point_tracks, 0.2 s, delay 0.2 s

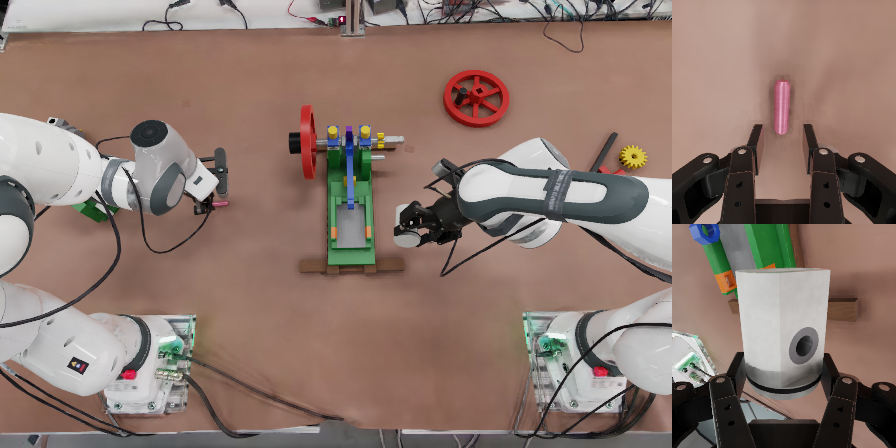R 162 30 908, -57 43 70, 82 38 43, 60. L -343 -61 1095, 3 32 95, 15 93 -33, 34. Camera 1042, -3 -33 -94
0: (449.1, 213.6, 0.824)
1: (394.8, 230.7, 0.891)
2: (421.2, 243.9, 0.925)
10: (193.4, 182.9, 0.982)
11: (209.9, 210.7, 1.086)
12: (208.9, 192.4, 1.104)

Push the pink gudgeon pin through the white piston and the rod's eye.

0: (425.8, 230.0, 0.828)
1: (375.1, 247.2, 0.888)
2: (386.5, 252.5, 0.913)
10: (193.5, 182.9, 0.982)
11: (209.9, 210.7, 1.086)
12: (209.0, 192.5, 1.104)
